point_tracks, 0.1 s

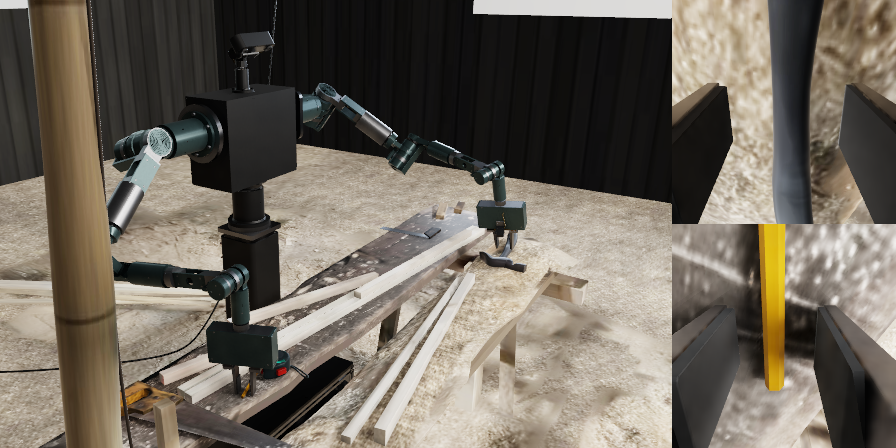R -207 375 1492, 1 94 34, 98 6 -19, 28. L 563 67 2181, 20 86 47, -89 -4 46, 41. Camera 870, 0 -94 -34
0: (242.4, 341.9, 1.451)
1: (235.4, 386.7, 1.497)
2: (255.4, 389.1, 1.487)
10: (501.5, 213.0, 2.124)
11: (495.4, 243.5, 2.195)
12: (513.6, 244.5, 2.168)

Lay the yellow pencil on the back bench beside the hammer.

0: (242.3, 342.9, 1.453)
1: (235.3, 387.7, 1.498)
2: (255.2, 390.0, 1.489)
10: (501.1, 214.1, 2.126)
11: (494.9, 244.5, 2.197)
12: (513.0, 245.6, 2.170)
